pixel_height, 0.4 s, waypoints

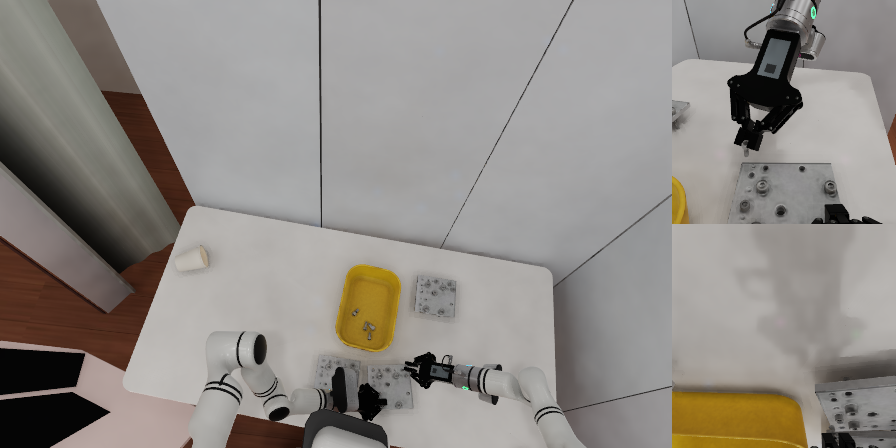R 225 1277 239, -73 63 27, -28 8 -96, 8. L 154 1299 153, 81 59 6, 8 1 -100, 0. Camera 1359, 2 89 46, 100 -2 0

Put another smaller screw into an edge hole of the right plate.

R408370061489519518492 L382405051500501500500
